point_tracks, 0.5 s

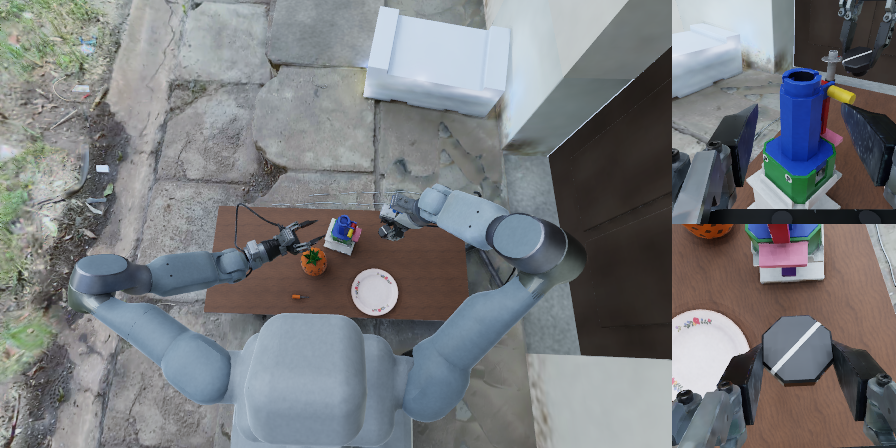R 166 25 1216, -33 26 91, 30 -88 36, 44. L -54 16 1184, 87 -38 31, 46 84 -28, 54. Camera 1529, 0 -31 -95
0: (403.7, 221.9, 1.107)
1: (383.4, 240.2, 1.205)
2: (388.2, 223.2, 1.228)
10: (285.3, 243.4, 1.147)
11: (324.4, 238.6, 1.174)
12: (314.1, 219.2, 1.195)

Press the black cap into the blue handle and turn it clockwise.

0: (394.3, 215.4, 1.080)
1: (370.0, 231.5, 1.173)
2: (373.1, 216.8, 1.192)
10: (284.9, 243.9, 1.147)
11: (324.2, 239.2, 1.174)
12: (313.8, 219.6, 1.195)
